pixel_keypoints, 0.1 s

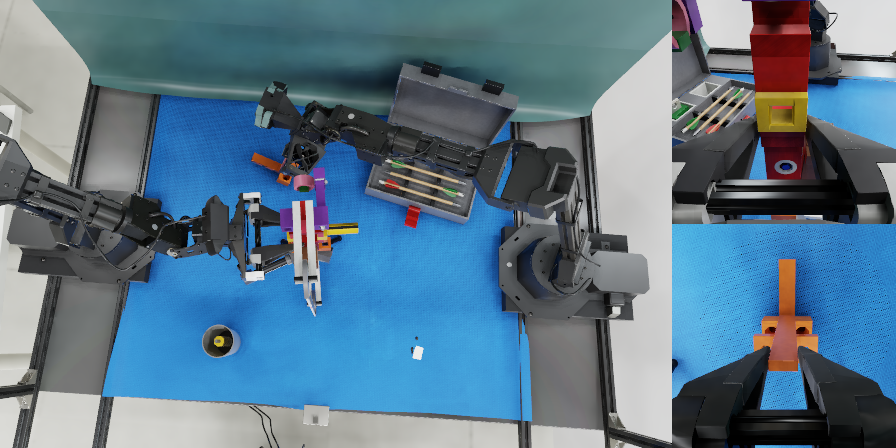R -92 -150 973, -47 10 88, 32 -91 27, 20. L -69 19 842, 99 -5 12, 7 97 -25, 30. Camera 1047, 1 -25 -97

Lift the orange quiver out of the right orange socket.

R481367498453396501457384495 L392521500462525504460508496
